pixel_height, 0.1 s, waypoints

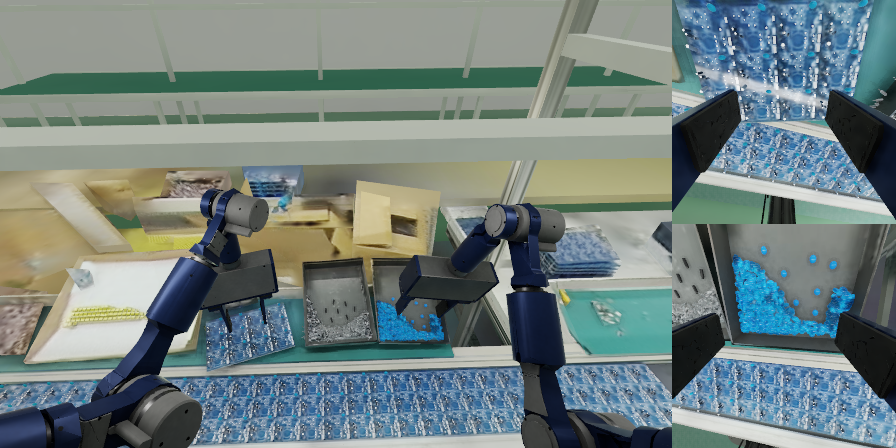R 180 565 456, -20 95 24, 98 19 6, 86. L -200 586 443, 0 100 0, 95 0 30, 67. Base. Camera 687, 0 59 81, 100 1 0

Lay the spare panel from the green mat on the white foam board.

R420309122501500500500 L250325068500496500459 B499500500
